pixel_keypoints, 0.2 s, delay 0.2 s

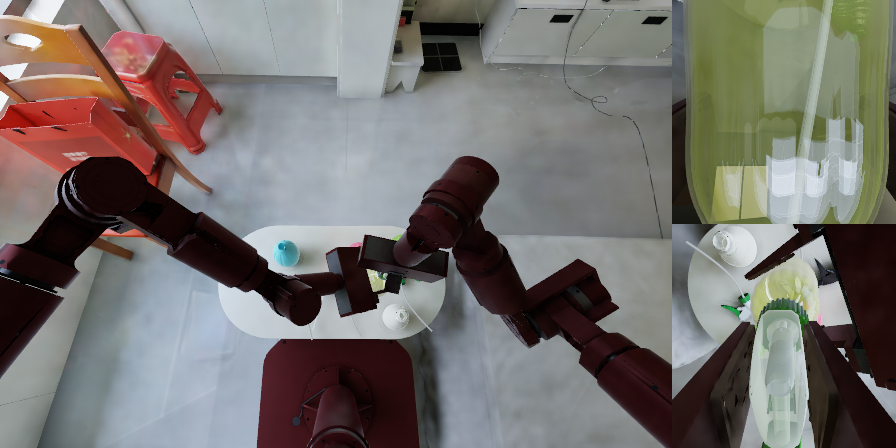R 113 99 580, 0 34 94, -98 -21 7, 18. L 112 129 669, 76 4 65, -24 -91 34, 63. Base. Head 0 70. Camera 977, 0 -34 -94

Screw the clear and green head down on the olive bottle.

R565549500556572499549564501 L509585499543565489548591509 B500500500
